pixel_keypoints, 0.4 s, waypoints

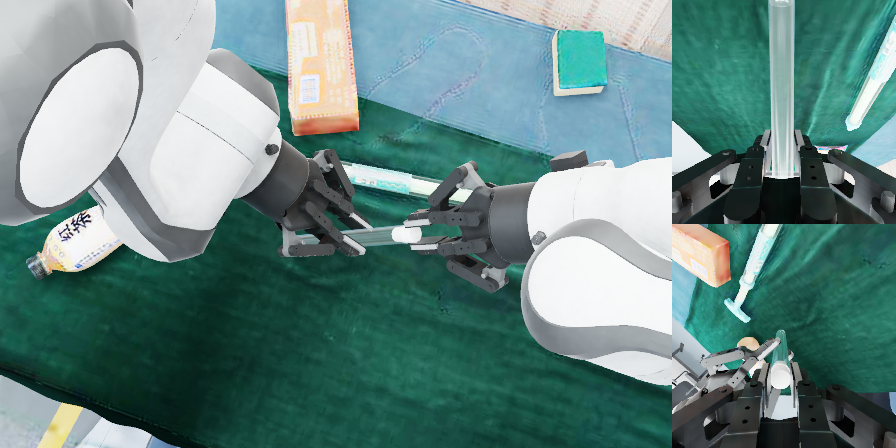R 94 8 869, -67 7 74, 29 94 18, 17. L 18 11 934, 66 47 58, 31 -88 37, 19. Camera 1007, 0 -38 -93

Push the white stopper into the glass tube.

R682501502579464498595556505 L442433497521502493516526500
